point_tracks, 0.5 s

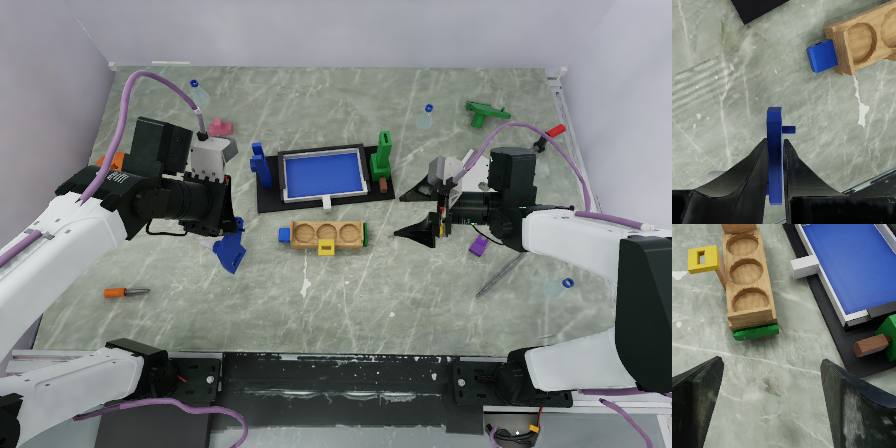R 126 -17 693, -95 -6 32, 19 -89 42, 71. L -188 3 657, 36 2 93, 91 20 -35, 10. Camera 720, 0 -39 -92
0: (470.7, 218.2, 0.655)
1: (400.1, 236.9, 0.674)
2: (405.6, 194.4, 0.712)
10: (180.2, 224.5, 0.545)
11: (237.5, 227.3, 0.652)
12: (223.9, 224.0, 0.662)

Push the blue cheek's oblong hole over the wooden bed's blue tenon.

0: (437.9, 224.7, 0.688)
1: (374.6, 251.6, 0.700)
2: (374.1, 208.2, 0.736)
10: (236.4, 207.8, 0.580)
11: (259.5, 200.4, 0.698)
12: (249.0, 200.4, 0.698)
